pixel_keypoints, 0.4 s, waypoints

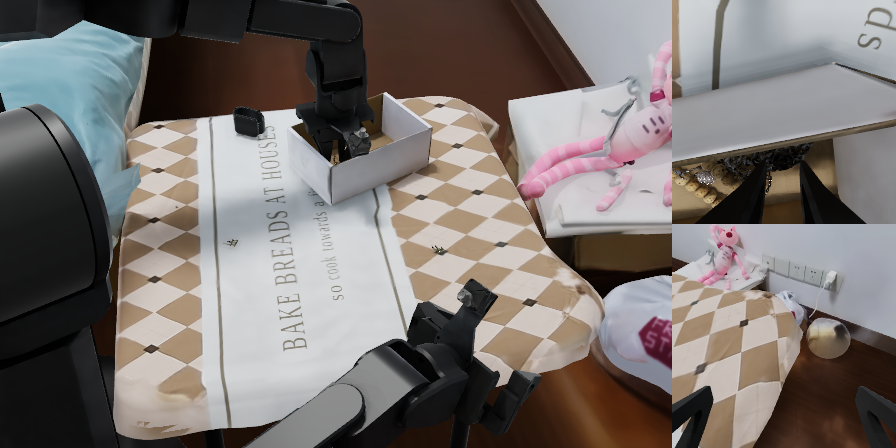R 174 142 905, 72 -8 69, 63 49 -60, 99. L -3 -95 1252, -2 77 64, -93 21 -29, 23. Camera 764, 0 -76 -65

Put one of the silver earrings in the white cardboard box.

R589728500621650499699742502 L504291494490401495518390495
